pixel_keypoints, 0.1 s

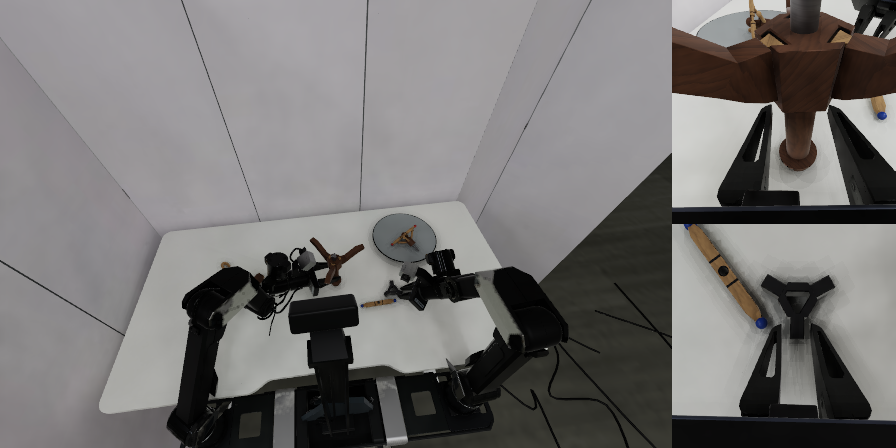R 206 209 857, -55 27 79, 47 -68 57, 25. L -6 146 855, 94 -14 32, 32 71 -63, 46. Camera 809, -3 -66 -75

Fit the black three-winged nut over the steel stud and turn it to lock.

R599596500565606509568598492 L460583500500574517497566484
